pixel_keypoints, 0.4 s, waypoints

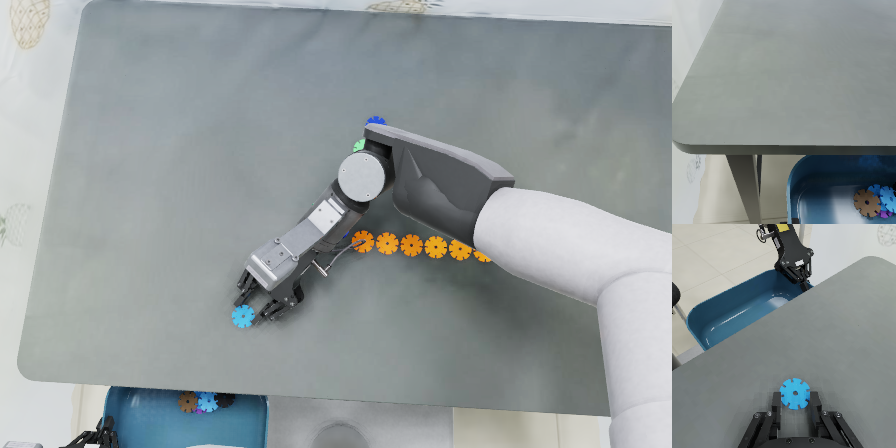R -117 115 839, -61 69 39, -70 -70 15, 26. L -331 288 872, 9 -55 83, 100 3 -9, 3. Camera 854, -1 -25 -97

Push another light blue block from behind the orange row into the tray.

R442604483405709483380669484 L234887500278799500266797500
